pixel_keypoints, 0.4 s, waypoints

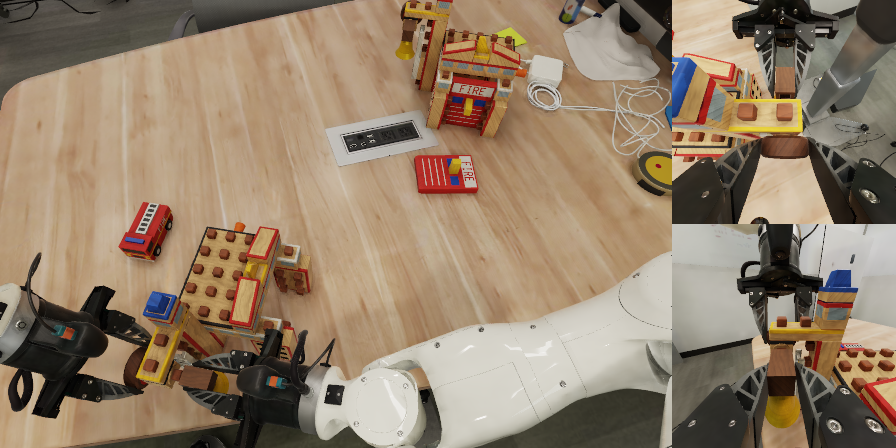R -176 206 548, -95 -2 31, 19 -84 50, 24. L -258 188 547, 50 52 70, -18 85 -50, 51. Camera 744, 0 -51 -86

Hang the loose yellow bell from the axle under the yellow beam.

R448755505363746514368722492 L216670498300732519310696482
